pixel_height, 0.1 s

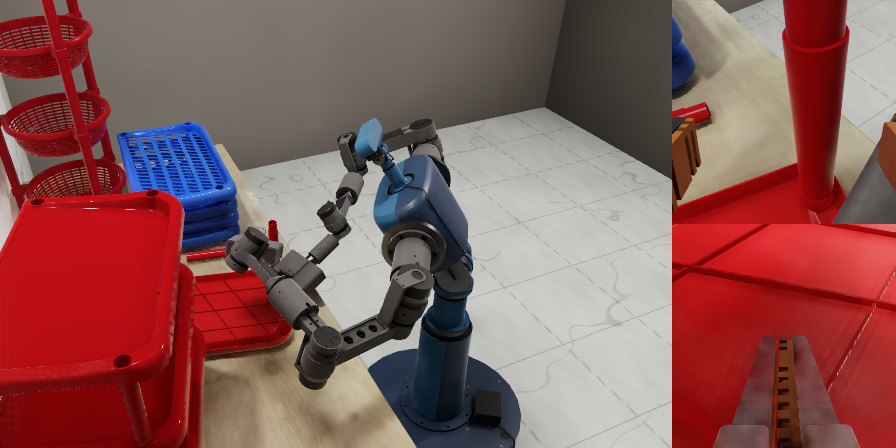R -181 1188 1359, -69 37 -63, -68 -1 74, 0. L -204 1047 1438, 10 44 89, 98 10 -16, 56. Base. Camera 1232, 0 56 83, 100 0 0

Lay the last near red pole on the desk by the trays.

R272299044500500500501 L267242187505497490501
